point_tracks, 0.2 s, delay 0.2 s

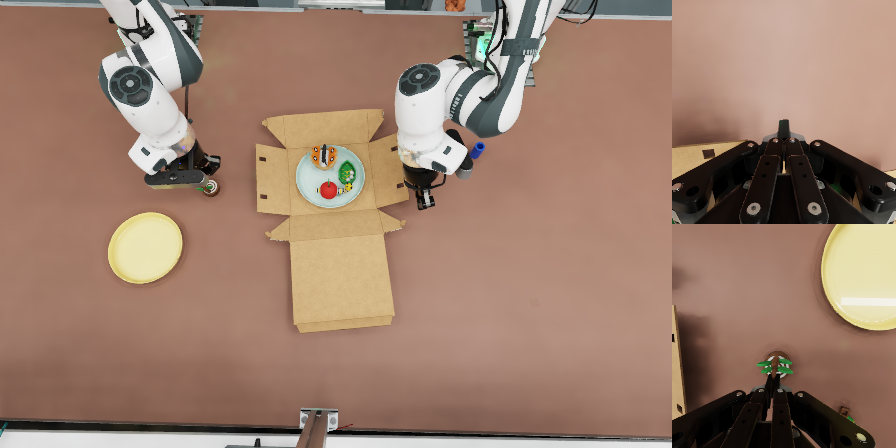R -335 -119 945, 0 32 95, -100 6 -2, 5. L 208 -45 904, 20 57 80, 12 79 -60, 1. Camera 927, 0 -32 -95
0: (185.7, 153.7, 0.831)
1: (208.7, 176.9, 0.945)
2: (198.6, 177.4, 0.944)
10: (421.0, 171.7, 0.808)
11: (423.1, 208.7, 0.898)
12: (421.0, 202.3, 0.910)

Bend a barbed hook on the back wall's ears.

0: (179.0, 144.2, 0.795)
1: (202.6, 169.6, 0.909)
2: (194.3, 170.1, 0.908)
10: (410.6, 190.7, 0.839)
11: (415.7, 225.8, 0.925)
12: (413.9, 219.4, 0.938)
